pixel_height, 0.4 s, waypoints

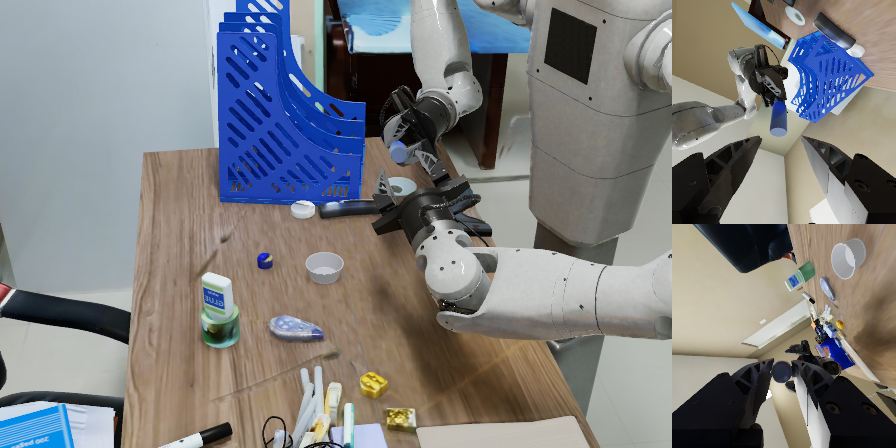R 99 661 1213, -45 -6 -89, 49 81 -30, 25. L 98 643 1133, -27 -19 94, -87 47 -15, 51. Camera 862, 0 55 83, 100 0 0

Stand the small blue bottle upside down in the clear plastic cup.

R397149201500500500490 L398155215500500500499
